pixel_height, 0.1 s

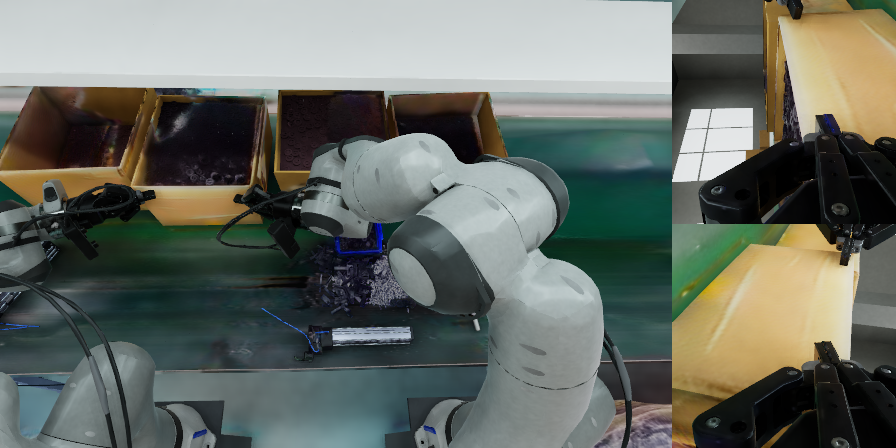R -213 798 523, -91 25 32, -25 -97 3, 0. L -430 791 526, 90 10 42, -9 99 -5, 1. Camera 942, 3 87 50, 100 -3 0

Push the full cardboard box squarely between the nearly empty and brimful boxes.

R242186152503505502501 L150187155500496500499
